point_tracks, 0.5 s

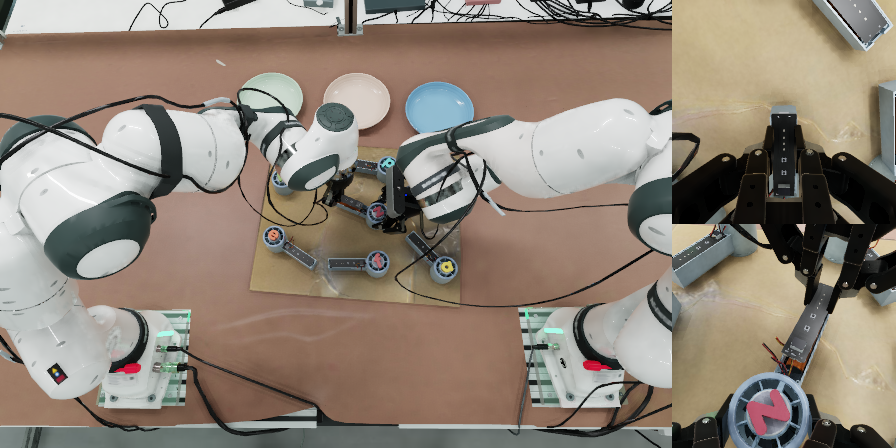R 106 -23 1066, -60 25 76, 2 -95 33, 60. L 7 -76 1058, 2 33 94, 44 -85 29, 20. Camera 1037, -3 -34 -94
0: (409.3, 202.0, 0.975)
1: (376.2, 229.5, 1.053)
2: (375.7, 201.4, 1.079)
10: (338.1, 174.8, 0.945)
11: (342.0, 189.0, 1.064)
12: (335.5, 201.5, 1.052)

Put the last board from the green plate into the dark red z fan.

0: (409.2, 203.0, 0.980)
1: (376.3, 223.3, 1.064)
2: (376.1, 209.4, 1.078)
10: (342.3, 177.1, 0.949)
11: (344.0, 194.0, 1.065)
12: (340.8, 200.4, 1.059)
